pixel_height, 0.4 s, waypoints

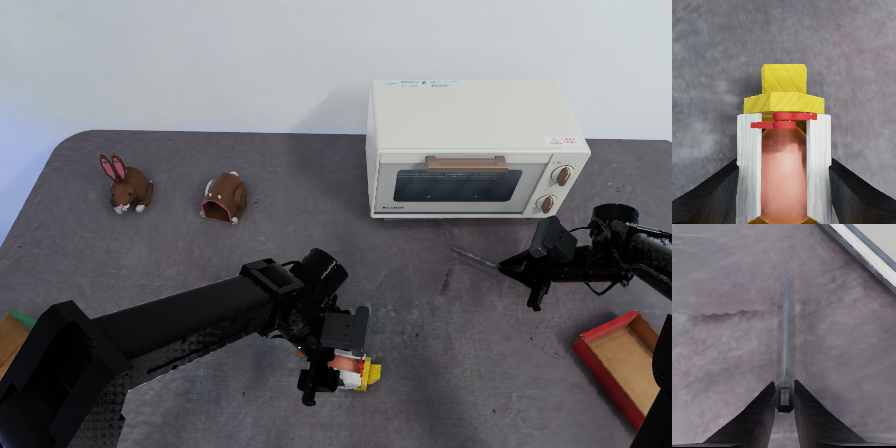R 304 697 448, -64 66 38, 50 -1 87, 11. L 13 709 273, 42 90 -8, -20 0 -98, 49. Camera 739, 1 79 62, 100 -1 0

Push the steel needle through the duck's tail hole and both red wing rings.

R491292053500489503489 L341366031500500500458
